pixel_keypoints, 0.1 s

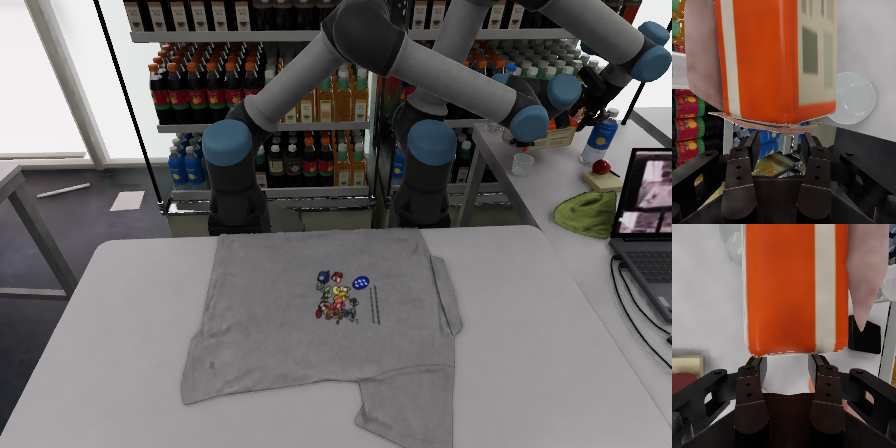R 717 -309 1288, -24 55 80, -20 -83 52, 40. L 521 -268 1260, 0 12 99, 14 98 -12, 40. Camera 738, 1 -76 -65

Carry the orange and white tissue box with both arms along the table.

R762298510738356509728335509 L691336508676371508673346507
